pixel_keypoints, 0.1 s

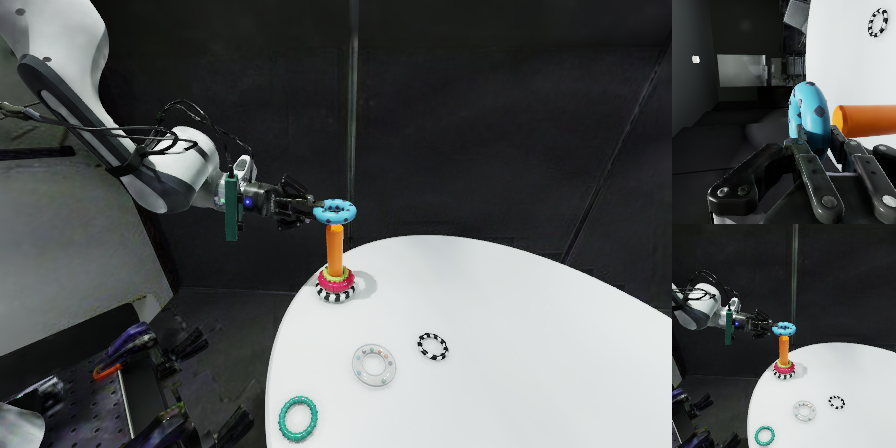R -40 -30 563, 98 20 -2, -16 86 48, 28. Camera 473, -1 -88 -48

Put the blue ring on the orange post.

R431473510483479517481499505
